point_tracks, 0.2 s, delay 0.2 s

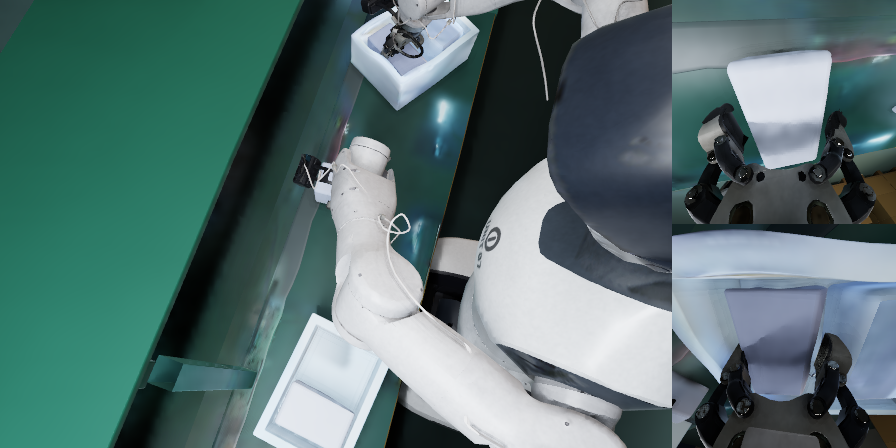R 156 -447 1183, -13 12 98, 79 -59 17, 93. L 23 -88 1104, -13 6 99, 33 -94 10, 111. Camera 1091, 0 -27 -96
0: (409.9, 25.4, 1.064)
1: (379.8, 62.4, 1.173)
2: (413.2, 39.3, 1.192)
10: (353.5, 179.5, 0.985)
11: (354.3, 162.3, 1.111)
12: (336.4, 212.9, 1.098)

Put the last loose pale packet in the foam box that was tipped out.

0: (411.6, 21.1, 1.049)
1: (381.3, 59.1, 1.158)
2: (414.8, 35.7, 1.177)
10: (353.6, 179.4, 0.986)
11: (352.1, 168.5, 1.109)
12: (338.8, 206.3, 1.099)
